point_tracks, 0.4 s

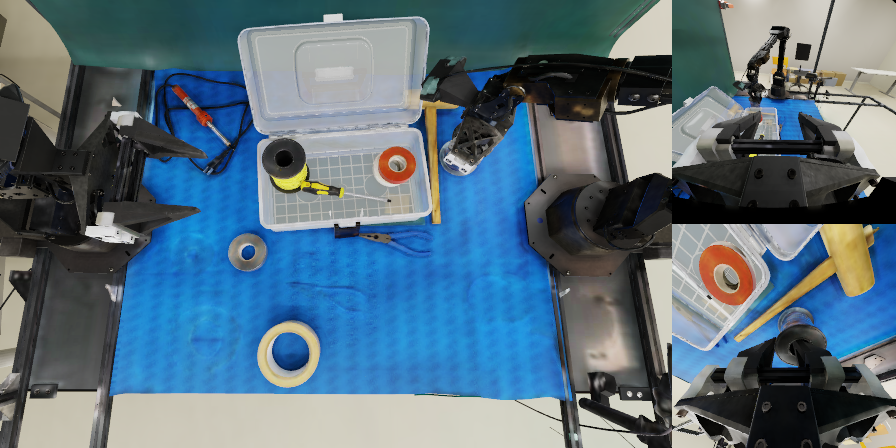R 245 -139 641, 1 22 97, 59 -79 17, 26. L -178 -52 407, 100 4 6, -2 97 -25, 62. Camera 678, 0 -20 -98
0: (492.9, 117.2, 0.525)
1: (458.6, 160.0, 0.637)
2: (471.4, 141.8, 0.645)
10: (83.8, 175.9, 0.399)
11: (183.1, 213.3, 0.396)
12: (192.2, 149.8, 0.417)

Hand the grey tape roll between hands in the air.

0: (523.9, 76.2, 0.424)
1: (478.8, 128.3, 0.540)
2: (484.8, 118.9, 0.543)
10: (91.1, 178.6, 0.391)
11: (197.1, 225.3, 0.435)
12: (204.4, 172.3, 0.458)
